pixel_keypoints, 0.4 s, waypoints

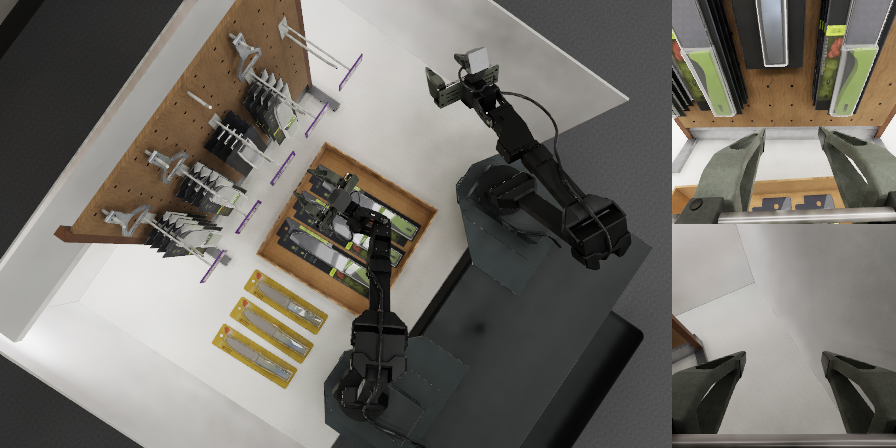R 247 -362 1184, -41 -69 60, 89 -44 11, 68. L -71 -93 1218, -81 -51 30, 54 -84 5, 53. Camera 1436, 0 -5 -100

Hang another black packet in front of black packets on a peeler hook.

R637307500589277500625252500 L506530532487485572469524571
